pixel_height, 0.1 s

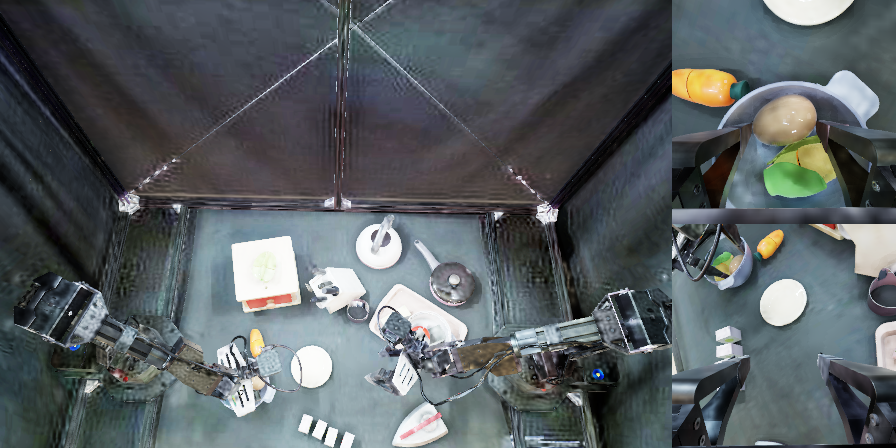R 109 1090 190, -68 73 7, 48 38 79, 60. L -183 1202 177, 24 96 15, 38 5 -92, 54. Camera 1238, 1 90 44, 100 -1 0

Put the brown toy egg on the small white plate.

R379365149500500500500 L251379044500501500496
